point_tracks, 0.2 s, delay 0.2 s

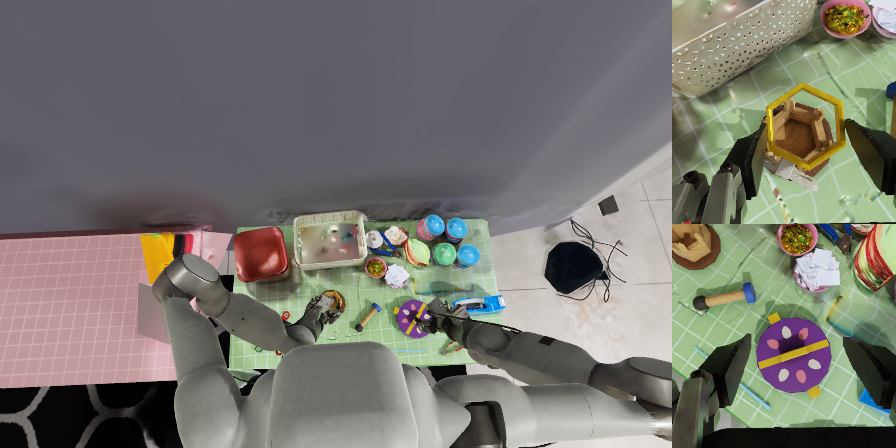R 274 271 1269, -29 -6 95, 79 -58 21, 73. L -18 262 1367, 28 -18 94, 90 38 -19, 58. Camera 1486, -1 -36 -93
0: (444.6, 321.7, 1.154)
1: (412.3, 320.1, 1.259)
2: (434.6, 301.5, 1.278)
10: (319.4, 315.9, 1.254)
11: (341.1, 306.6, 1.359)
12: (320.4, 297.0, 1.374)

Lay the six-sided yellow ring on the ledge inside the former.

0: (444.6, 321.5, 1.154)
1: (412.3, 319.8, 1.259)
2: (434.6, 301.2, 1.278)
10: (323.1, 310.9, 1.259)
11: (335.9, 302.7, 1.373)
12: (325.7, 298.8, 1.379)
